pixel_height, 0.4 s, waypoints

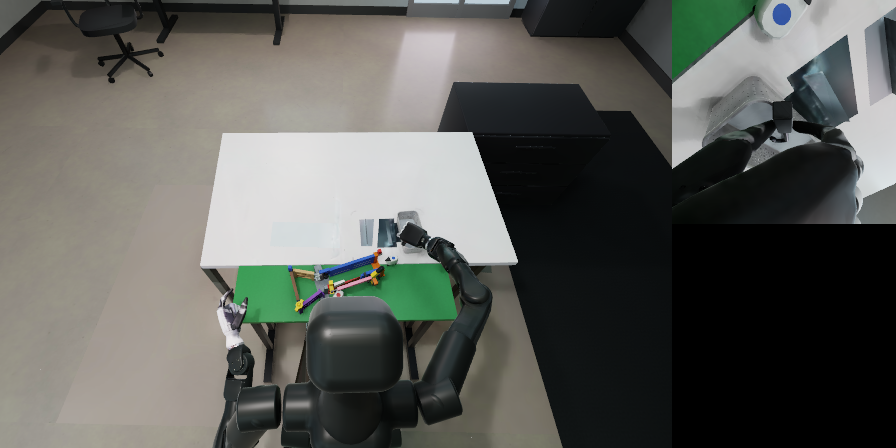R 290 1175 711, -1 91 41, -83 -24 51, 15, tips 3 94 165, 2 130 184, -10 96 122, -27 101 119, -48 106 117. L -322 1081 434, 46 -41 79, -86 3 51, 54, tips -5 91 166, -4 160 173, 7 110 114, 24 113 115, 42 111 114. Camera 1249, 1 83 56, 100 -1 0

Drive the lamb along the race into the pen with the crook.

R405239083500500500485 L239295168500500500502t500501500i500499500
